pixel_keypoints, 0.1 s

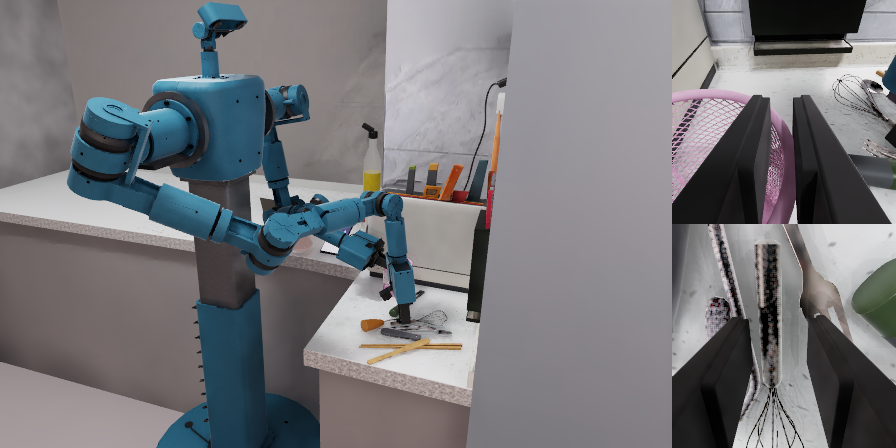R 175 236 1308, 13 95 29, -6 -29 96, 25. L 168 120 1417, 86 42 -29, -43 30 -85, 9. Camera 695, 0 -94 -34

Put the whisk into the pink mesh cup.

R563576502570645504566635498 L522537500558566503562562498
